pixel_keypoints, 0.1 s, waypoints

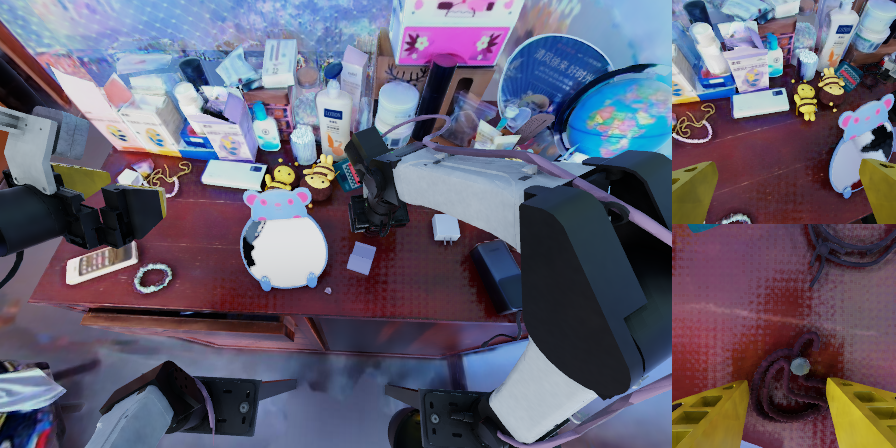R 81 -5 611, -1 26 96, 99 -12 4, 51. L -268 -47 365, 33 -39 86, 93 25 -25, 92. Camera 556, -2 -47 -88

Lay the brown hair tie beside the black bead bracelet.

R548472516525504512552500511 L171499502328460502263431502
